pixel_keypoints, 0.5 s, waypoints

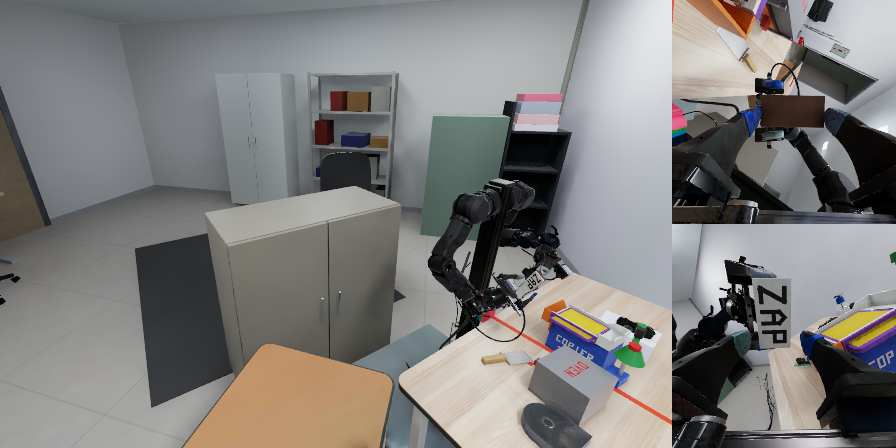R 682 217 1122, 93 -36 2, 31 77 -56, 61. L 702 195 1113, -57 63 -54, 6 -62 -78, 80. Camera 843, 0 -92 -39

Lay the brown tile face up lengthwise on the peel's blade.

R660609501686579496698602505 L706548500706573504692592496
